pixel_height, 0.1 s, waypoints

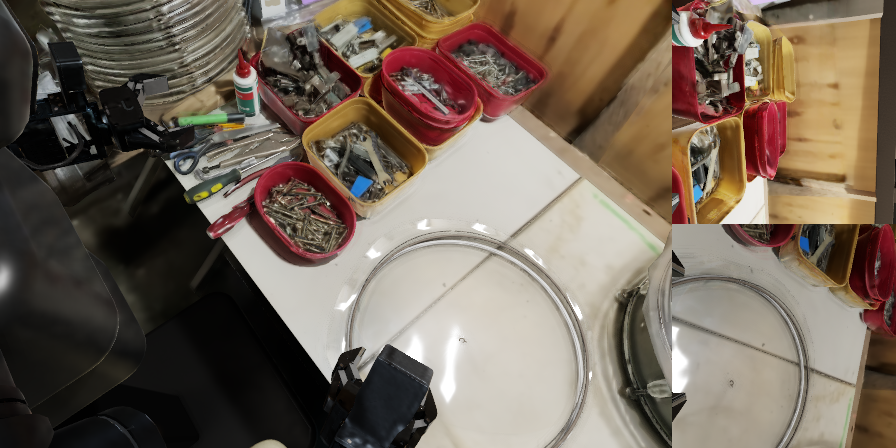R 69 560 58, 38 70 60, 85 -1 -52, 81. L -232 539 464, 84 24 49, 50 -1 -86, 107. Camera 761, 0 90 43, 100 0 0

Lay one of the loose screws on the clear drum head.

R383365199497496502485
